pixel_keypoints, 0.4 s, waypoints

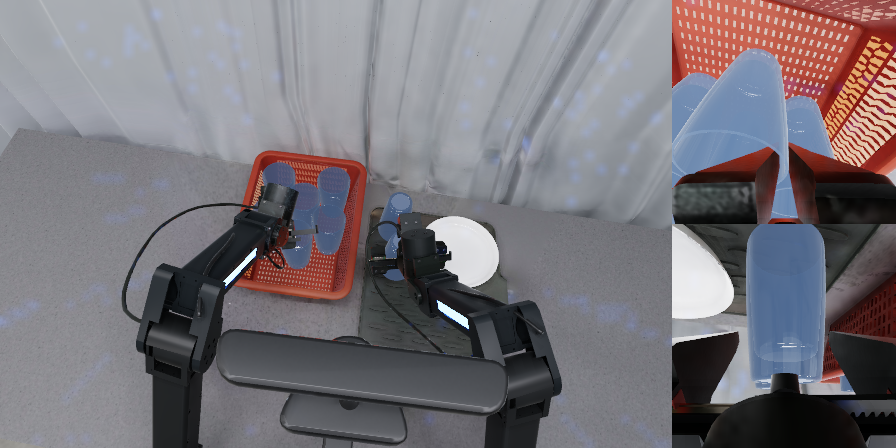R 145 56 1066, -8 -26 96, -99 8 -7, 79. L -123 28 1054, -2 6 100, -100 9 -2, 6. Camera 1048, 2 -50 -87

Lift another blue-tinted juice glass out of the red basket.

R580564496588532497541537495 L438517500440520500449519500
